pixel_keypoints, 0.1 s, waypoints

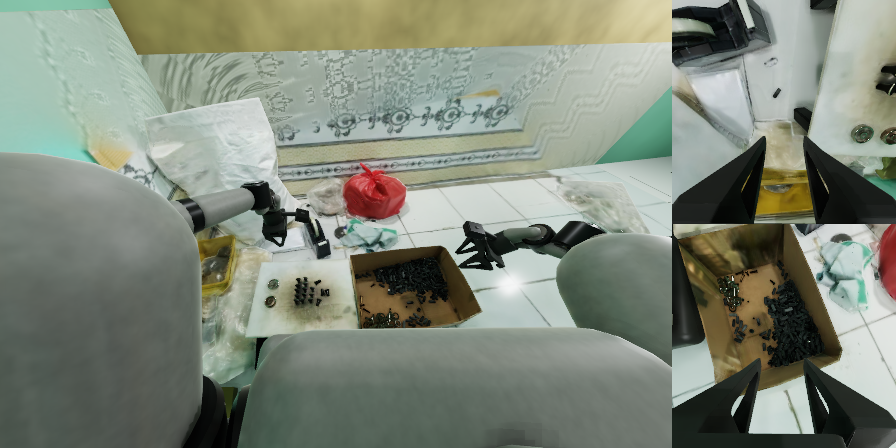R 377 104 639, -56 48 67, 20 -71 68, 49. L -186 51 717, 5 72 70, 15 68 -71, 42. Base. Camera 732, 0 -69 -72

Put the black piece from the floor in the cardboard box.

R668526500627568495622536505 L440483529445533525449509532 B500500500
